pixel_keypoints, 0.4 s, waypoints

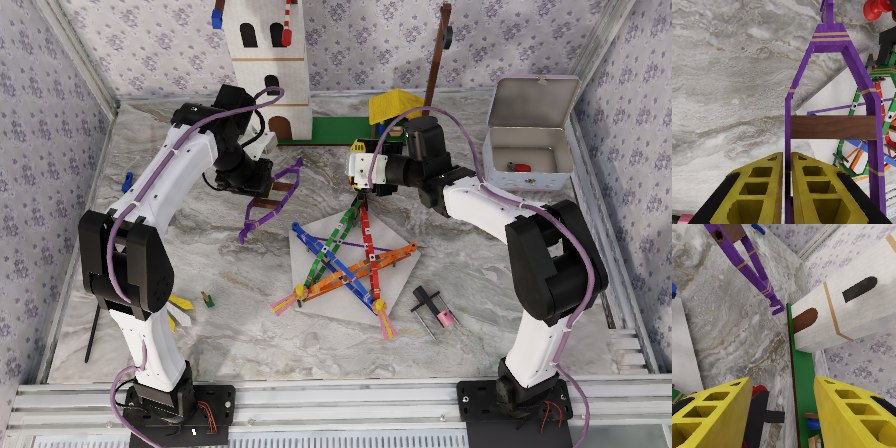R 39 -120 982, -75 -19 64, 6 -97 -22, 46. L -148 -62 958, 25 36 90, 93 15 -32, 4. Camera 953, -2 -49 -87

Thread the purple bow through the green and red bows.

R553430514498442501497392480 L398409500429454501420451499
